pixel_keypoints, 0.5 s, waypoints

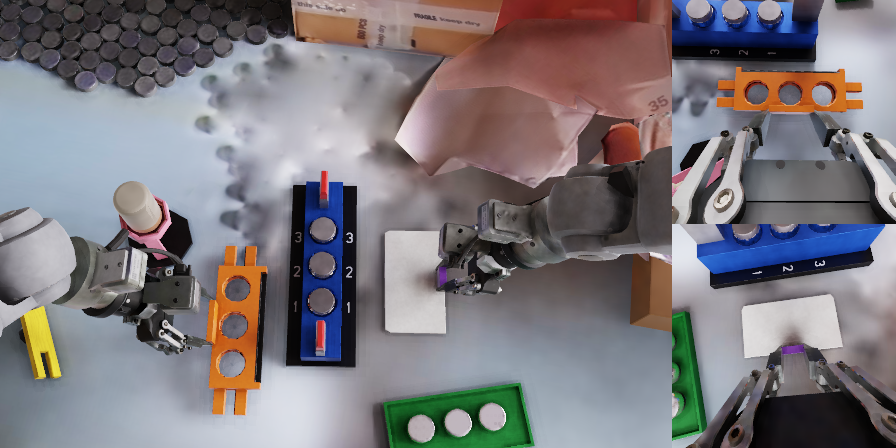R 151 77 1019, -42 31 85, 2 -94 35, 30. L -172 133 967, 50 32 80, -2 93 -36, 56. Camera 1002, 0 -34 -94

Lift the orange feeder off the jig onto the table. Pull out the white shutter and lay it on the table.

R656547500606591505605571495 L312616516373665523375628507
